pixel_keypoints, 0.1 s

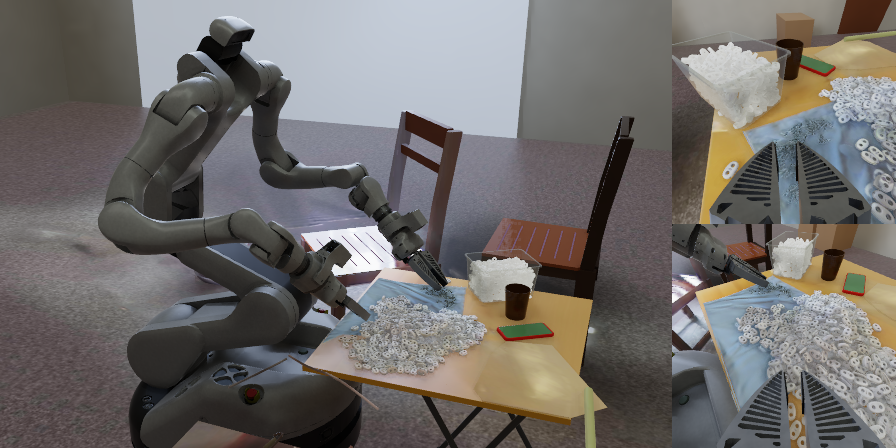R 62 217 1706, 59 53 61, 56 28 -78, 20. L 289 166 1962, 61 77 -21, -59 27 -76, 26. Base. Camera 854, 0 -94 -34

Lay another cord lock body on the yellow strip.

R496598500520627502531638498 L572547484596601484605591488 B500500500
